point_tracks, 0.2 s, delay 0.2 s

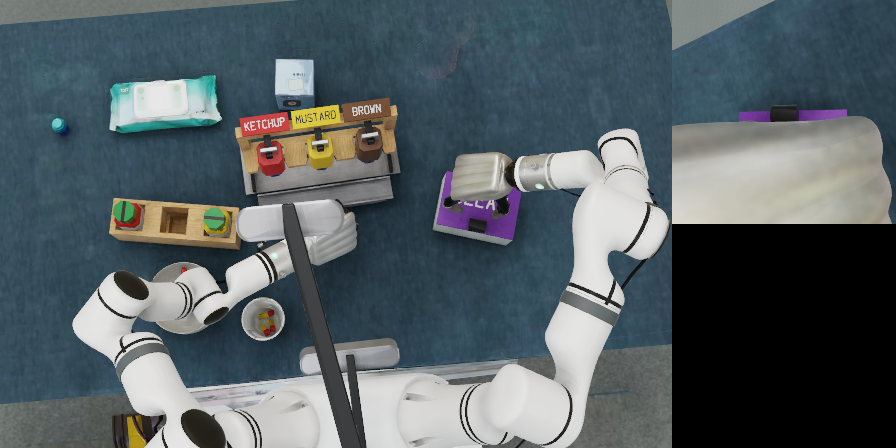R 252 -23 1480, 10 68 72, -95 -15 27, 53, tips -20 89 127, -33 138 146, -32 81 87, -42 81 67, -56 83 54. L -13 -7 1565, -7 -31 95, 99 -14 3, 17, tips -4 97 115, 13 118 143, 18 80 84, 35 78 77, 50 82 63. Camera 1569, 0 -19 -98
0: (480.5, 161.1, 1.394)
1: (499.1, 214.2, 1.471)
2: (458.2, 208.2, 1.490)
3: (-0.020, 0.089, 0.127)
4: (-0.033, 0.138, 0.146)
5: (-0.032, 0.081, 0.087)
6: (-0.042, 0.081, 0.067)
7: (-0.056, 0.083, 0.054)
10: (333.3, 241.4, 1.451)
11: (338.9, 218.7, 1.565)
12: (319.3, 221.4, 1.564)
13: (-0.004, 0.097, 0.115)
14: (0.013, 0.118, 0.143)
15: (0.018, 0.080, 0.084)
16: (0.035, 0.078, 0.077)
17: (0.050, 0.082, 0.063)

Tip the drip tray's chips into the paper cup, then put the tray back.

0: (480.6, 161.1, 1.394)
1: (500.6, 214.4, 1.470)
2: (456.9, 208.0, 1.491)
3: (-0.020, 0.090, 0.126)
4: (-0.033, 0.137, 0.146)
10: (331.6, 228.4, 1.455)
11: (333.0, 207.3, 1.569)
12: (322.4, 208.7, 1.568)
